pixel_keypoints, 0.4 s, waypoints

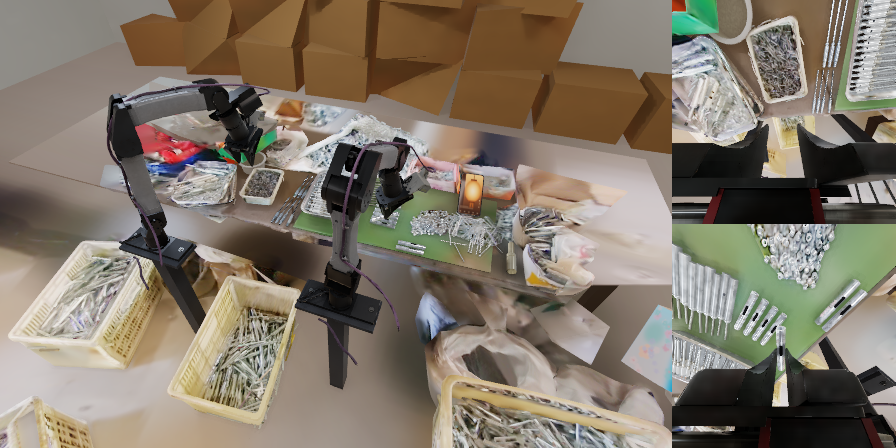R 162 -34 1103, 28 57 77, 28 72 -64, 12. L -293 -208 1126, 14 41 90, 93 25 -26, 45. Camera 839, 0 -71 -71

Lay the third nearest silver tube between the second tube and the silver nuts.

R579459495583498480582505486 L435399513453431515440429509
